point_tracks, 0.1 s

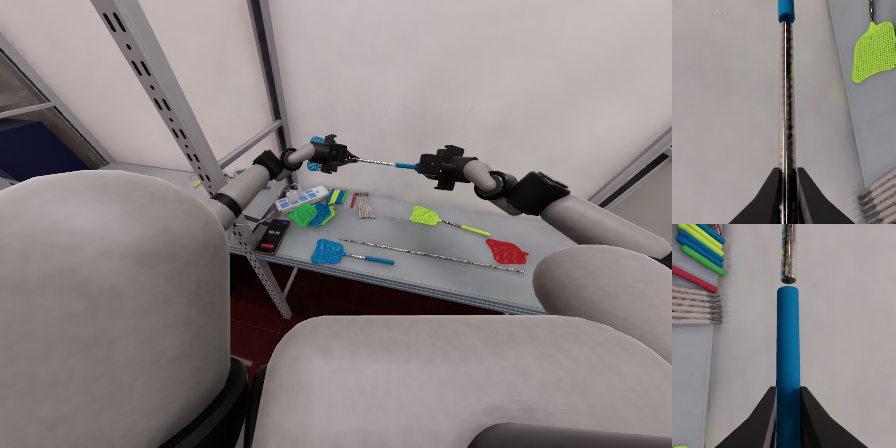R 236 -159 529, -50 -29 82, 12 -96 -27, 11. L 55 -196 570, 92 3 38, -14 95 27, 8. Base. Camera 530, -1 -70 -72
0: (464.9, 170.0, 0.431)
1: (418.5, 173.2, 0.533)
2: (421.1, 161.8, 0.525)
10: (316.0, 152.6, 0.524)
11: (353.4, 164.3, 0.574)
12: (355.0, 154.5, 0.566)
base: (0.000, 0.000, 0.000)

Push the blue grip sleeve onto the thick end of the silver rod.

0: (464.8, 170.0, 0.431)
1: (418.9, 171.3, 0.532)
2: (420.6, 163.9, 0.526)
10: (316.4, 152.4, 0.523)
11: (354.0, 162.5, 0.572)
12: (355.1, 155.6, 0.566)
